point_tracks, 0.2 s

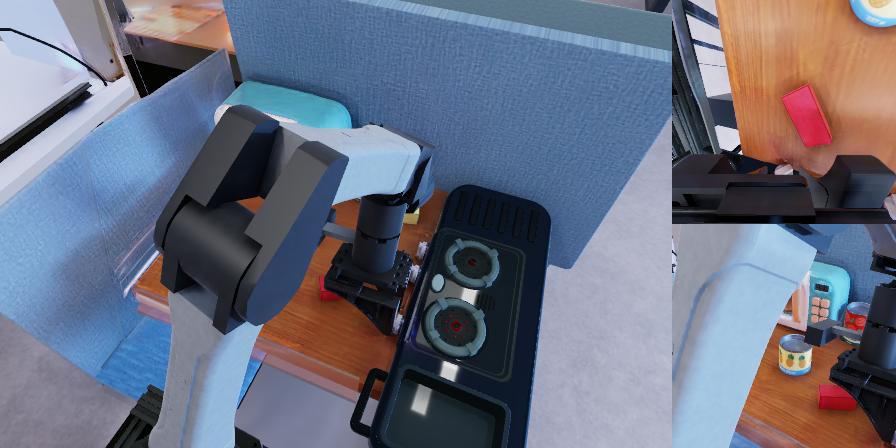R 81 134 613, -10 82 56, 35 -50 79, 48. Camera 592, 0 -62 -79
0: (408.7, 251.4, 0.546)
1: (386.1, 333.4, 0.586)
2: (397.8, 301.4, 0.640)

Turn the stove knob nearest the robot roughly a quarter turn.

0: (409.0, 252.2, 0.547)
1: (388.4, 334.7, 0.587)
2: (399.6, 302.8, 0.641)
